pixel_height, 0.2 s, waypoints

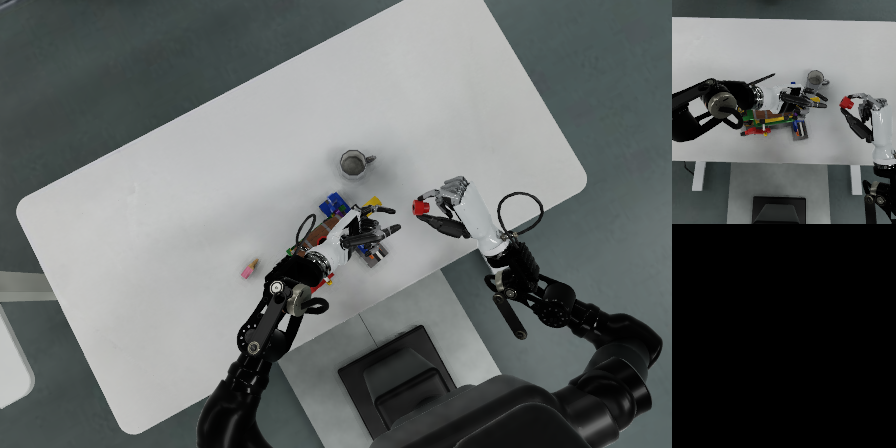R 157 1134 157, -97 -21 -10, 5 -61 79, 26, tips -67 133 179, -67 174 195, -65 125 143, -84 131 131, -103 137 120. L 110 1142 135, 90 -20 39, -9 79 61, 46, tips 38 105 195, 41 183 210, 45 124 155, 66 127 146, 87 134 139. Camera 1395, 0 99 11, 100 0 0

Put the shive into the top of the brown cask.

R419208259498500501474i500500500 L407214255499500498497t500500500i500500500
